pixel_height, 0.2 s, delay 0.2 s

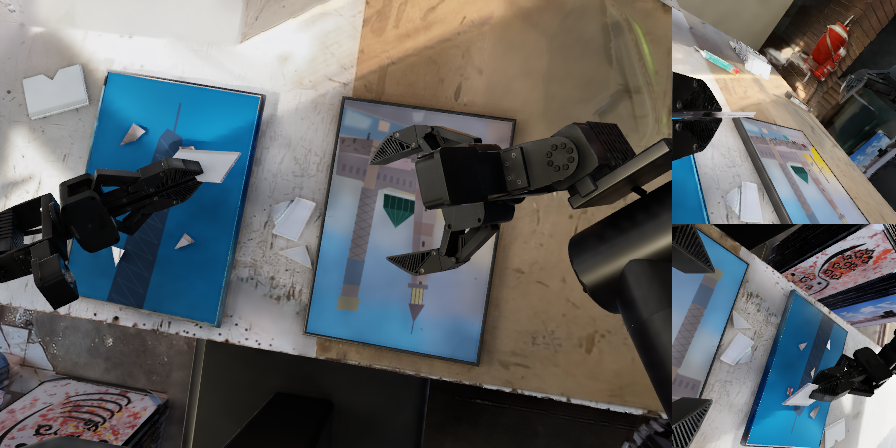R -24 679 59, -73 67 -12, -17 -1 99, 103. L -262 738 116, 88 25 39, 10 72 -68, 5. Camera 850, -10 99 7, 99 10 0

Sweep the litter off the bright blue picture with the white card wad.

R451231196499526493500 L142143098461430496495
